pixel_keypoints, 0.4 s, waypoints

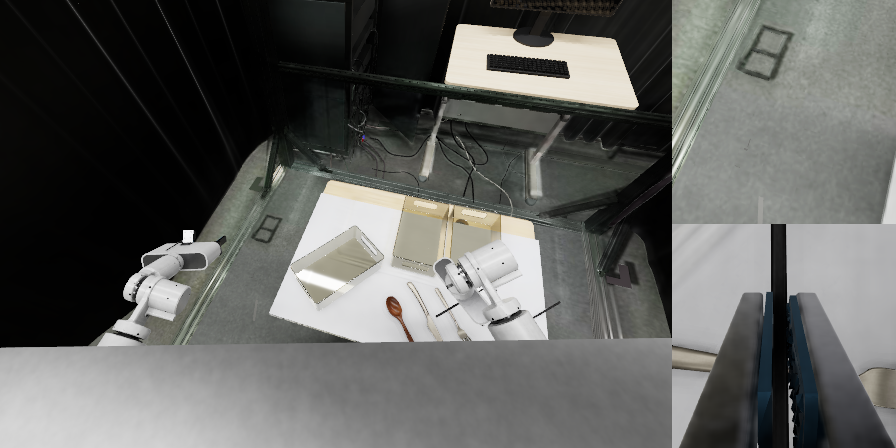R 355 204 796, 42 33 84, 46 72 -52, 4. L -397 50 891, 1 -24 97, 100 -4 -2, 94. Base. Camera 887, -3 -56 -83

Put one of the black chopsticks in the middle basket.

R615562549610564552615568561 L352544500390523500353525500 B500500500
